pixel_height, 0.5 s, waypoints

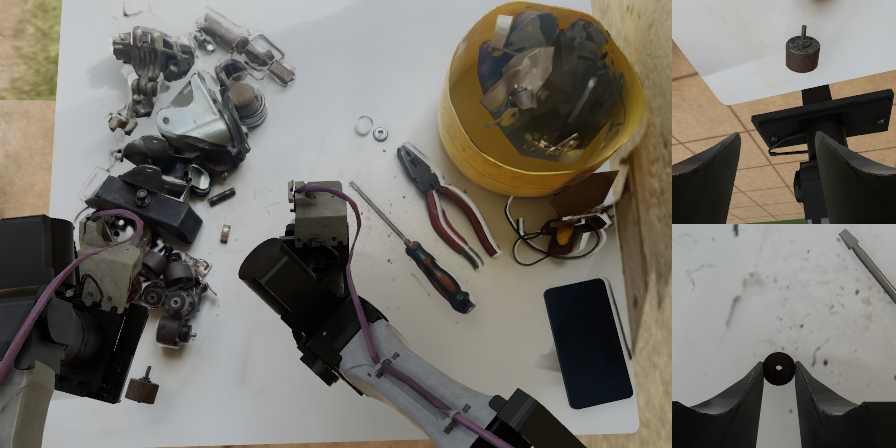R -22 930 174, -3 71 71, 100 0 4, 23. L -266 815 15, 0 100 0, 97 0 -25, 56. Camera 953, 0 97 23, 100 0 0

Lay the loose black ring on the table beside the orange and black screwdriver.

R324256022501501498477 L094378138499499500499
